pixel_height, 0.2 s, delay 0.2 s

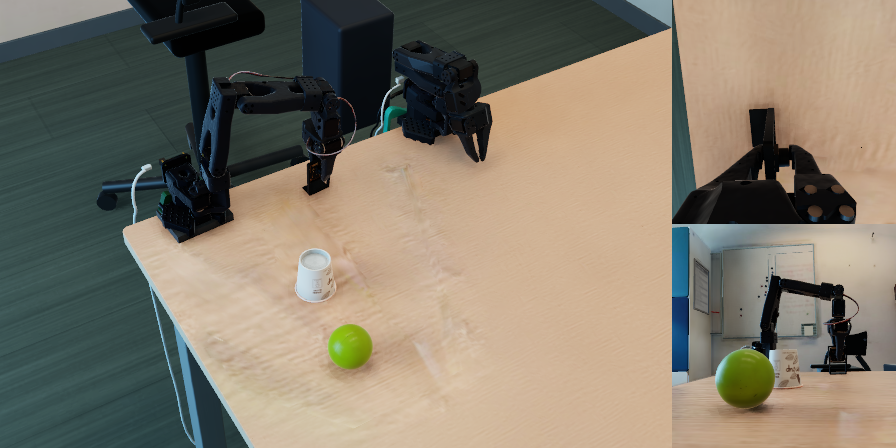R -21 951 1157, -5 100 -1, 56 2 -83, 16. Camera 998, 0 68 74, 100 0 0

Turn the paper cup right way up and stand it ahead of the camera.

R323170051501499497501
